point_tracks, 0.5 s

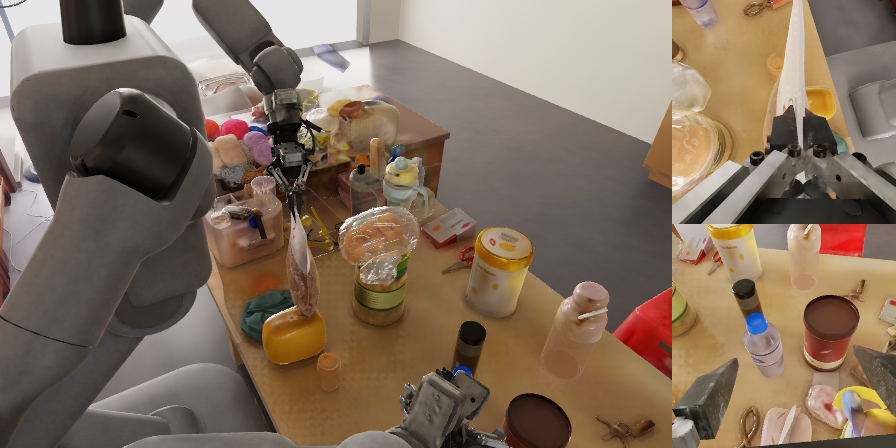R 181 256 645, 50 11 86, 78 37 -50, 88. L -78 -10 945, 14 99 4, -97 14 -19, 5. Camera 760, 0 -80 -59
0: (441.4, 435.6, 0.542)
1: (433.4, 389.5, 0.672)
2: (506.4, 434.5, 0.618)
10: (288.6, 159.8, 0.940)
11: (291.1, 220.1, 0.943)
12: (303.2, 218.4, 0.947)

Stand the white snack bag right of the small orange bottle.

10: (291.4, 181.2, 0.875)
11: (294.4, 245.9, 0.877)
12: (305.0, 244.4, 0.881)
